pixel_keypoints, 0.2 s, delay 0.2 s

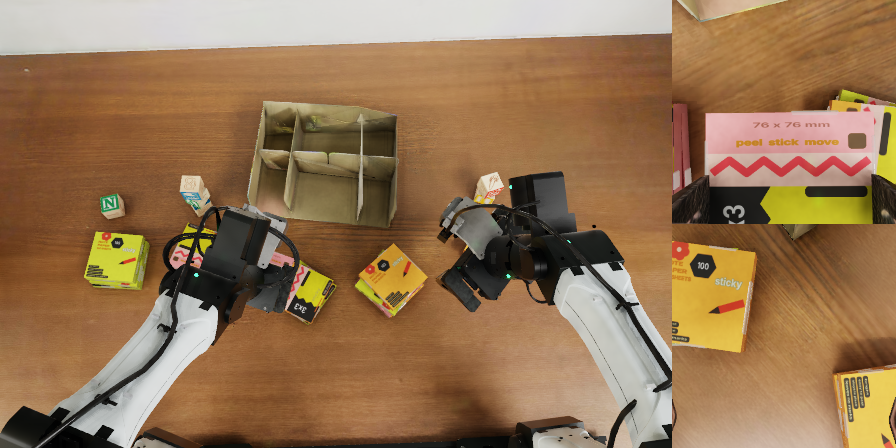R 188 49 825, -35 6 93, 64 -71 28, 100. L -116 75 863, 13 -3 99, 94 31 -11, 78. Camera 899, 1 -37 -93

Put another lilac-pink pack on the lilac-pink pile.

R611590530545618531598545525 L332548521391550519341523518
